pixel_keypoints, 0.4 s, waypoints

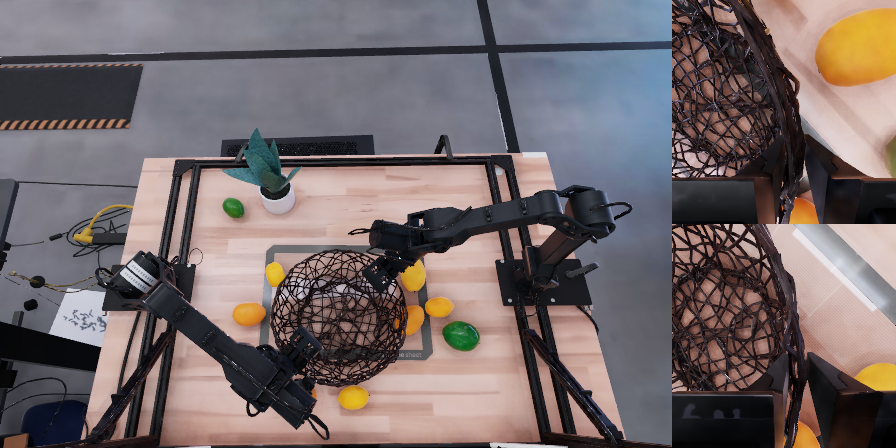R 113 112 954, -35 43 83, 68 -50 54, 12. L -95 306 869, 21 21 95, -67 74 -2, 14. Camera 1014, -1 -42 -91

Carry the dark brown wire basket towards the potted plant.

R575525455546559463551552456 L435710448453704455459693455
